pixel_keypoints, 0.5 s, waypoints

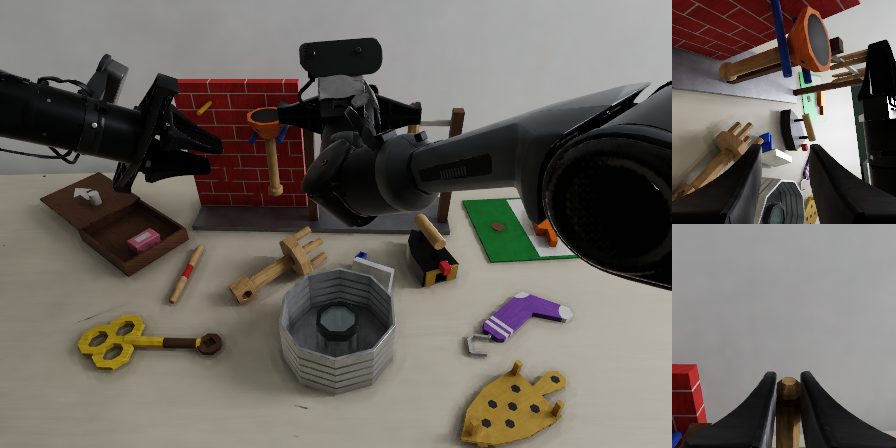R 19 -173 583, 5 -62 78, 100 2 -5, 14. L -154 -82 534, 78 14 60, 56 -57 -60, 30. Camera 452, -2 -78 -62

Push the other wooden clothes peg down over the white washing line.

R512387526508320520522320522 L257355500379372497361418502
